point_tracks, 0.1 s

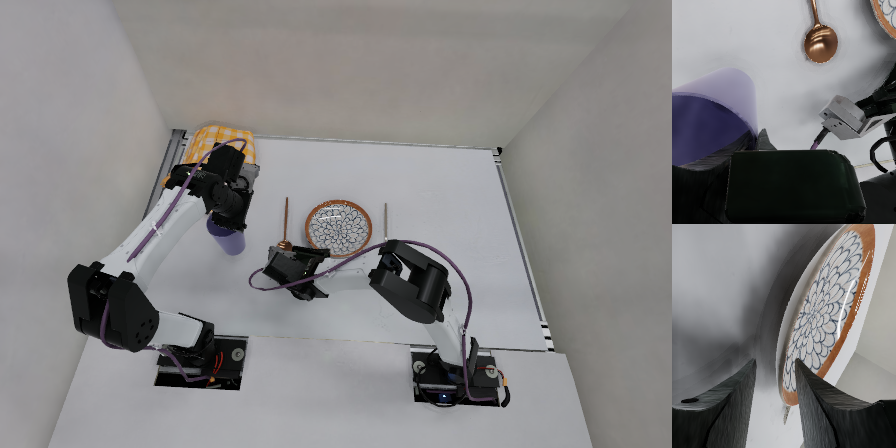R -34 89 987, 4 -35 94, 19 -92 -35, 30. L -235 7 869, 8 17 98, 97 22 -12, 5. Camera 914, 2 -53 -85
0: (320.6, 276.8, 0.875)
1: (322.5, 263.7, 0.996)
2: (325.6, 247.8, 0.979)
10: (221.0, 217.8, 0.751)
11: (245.4, 227.9, 0.868)
12: (235.7, 225.6, 0.871)

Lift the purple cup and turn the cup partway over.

0: (317.6, 280.5, 0.841)
1: (319.9, 266.5, 0.962)
2: (323.1, 250.1, 0.945)
10: (218.1, 217.0, 0.749)
11: (246.9, 226.0, 0.863)
12: (239.4, 225.0, 0.867)
